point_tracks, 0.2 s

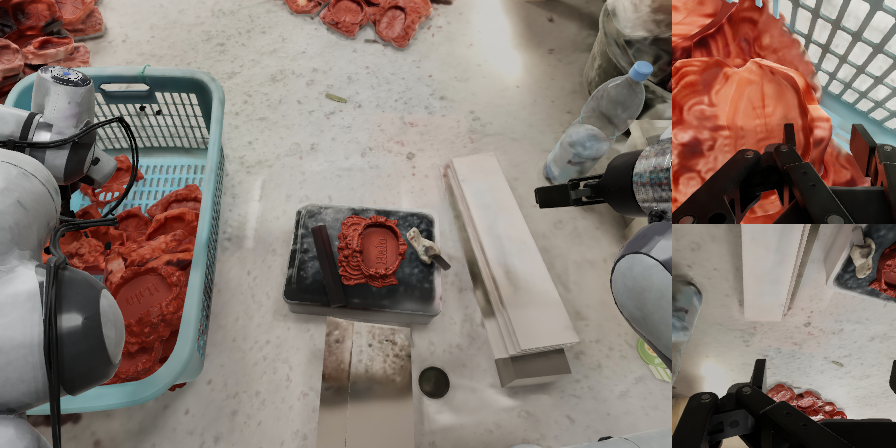R 319 -45 662, -13 -1 99, -98 17 -13, 88. L -547 0 937, -42 65 63, -53 -74 42, 44. Camera 954, 0 -48 -88
0: (633.4, 184.5, 0.543)
1: (604.3, 184.5, 0.669)
2: (532.0, 197.5, 0.655)
10: (58.0, 179.8, 0.862)
11: (49.8, 211.8, 0.950)
12: (59.4, 236.2, 0.924)

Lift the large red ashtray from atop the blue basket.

10: (56.6, 181.0, 0.858)
11: (48.6, 212.7, 0.947)
12: (58.4, 237.3, 0.921)
